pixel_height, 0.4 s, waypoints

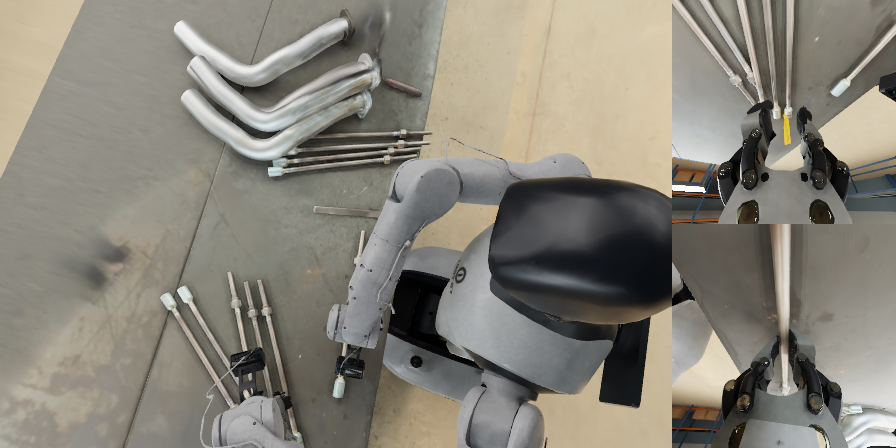R 43 1064 -7, 0 100 0, -99 0 16, 12. L -134 928 -174, 0 100 0, 96 0 27, 32. Camera 1086, 1 97 24, 100 -1 0

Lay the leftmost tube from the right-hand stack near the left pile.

R349324020500500500488 L273401158500500500501
